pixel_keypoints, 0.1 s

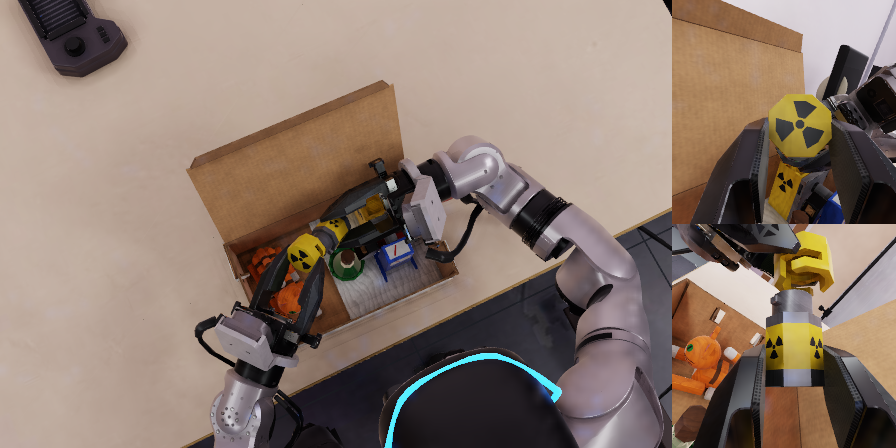R 0 5 805, -90 43 -6, -38 -84 -40, 30. L -35 39 762, 37 -93 1, 88 35 -33, 33. Camera 918, 0 -22 -98

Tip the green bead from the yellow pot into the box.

R598434500504513494497491508 L424719499475564507459554493
